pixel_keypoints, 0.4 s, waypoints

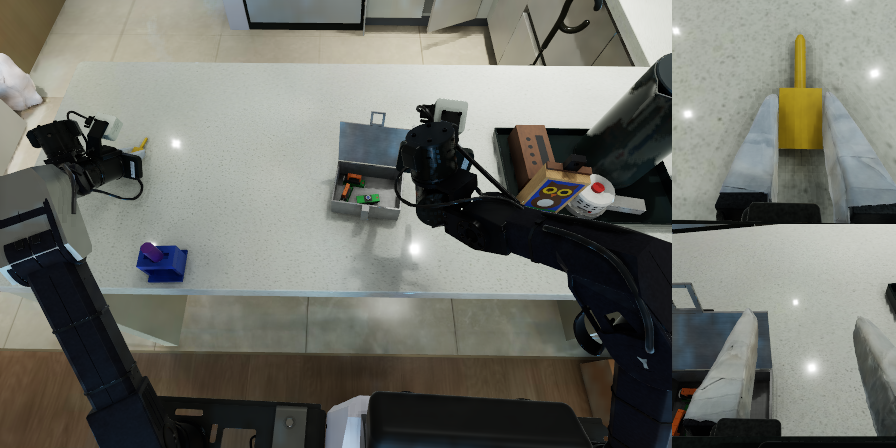R 160 -148 621, 15 -67 73, 99 14 -7, 51. L -439 -154 825, 18 -40 90, 97 22 -10, 21. Camera 691, 0 -43 -90

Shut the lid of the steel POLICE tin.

R556426537540354519579361520 L259417500306397501296394499
